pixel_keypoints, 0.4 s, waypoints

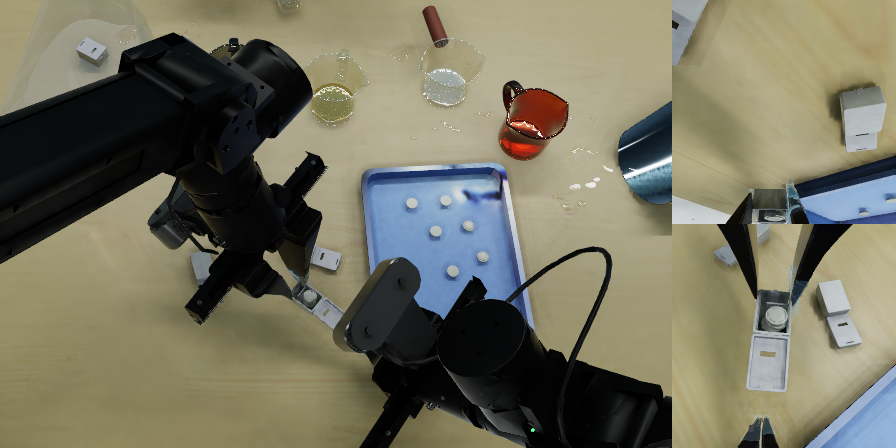R 23 103 696, -67 -17 73, 56 -75 35, 0. L -38 54 697, 31 60 74, 57 -74 36, 17. Camera 711, 4 -40 -92

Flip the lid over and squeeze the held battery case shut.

R618724510506673506518646506 L404478526467583520449617525
